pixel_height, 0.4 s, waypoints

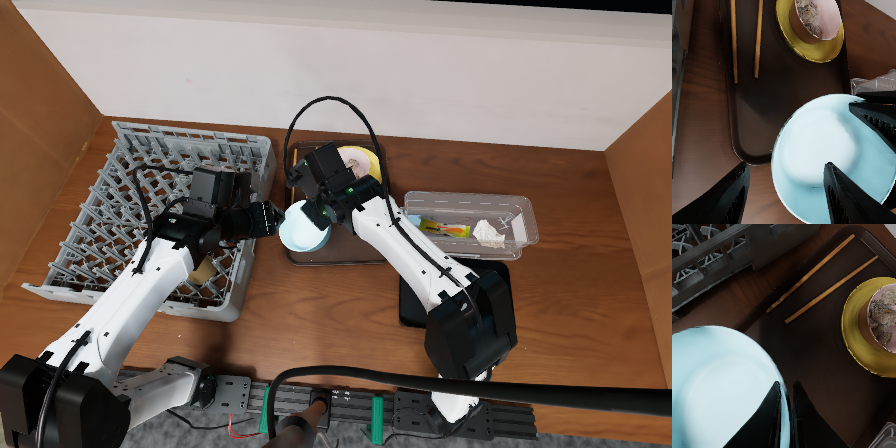R -35 660 389, -30 84 45, 69 -13 71, 7. L -130 646 345, 46 74 49, 87 -48 -8, 45. Camera 849, 1 89 46, 100 -1 0

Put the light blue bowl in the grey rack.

R318204191501499500493 L285230141499498503499
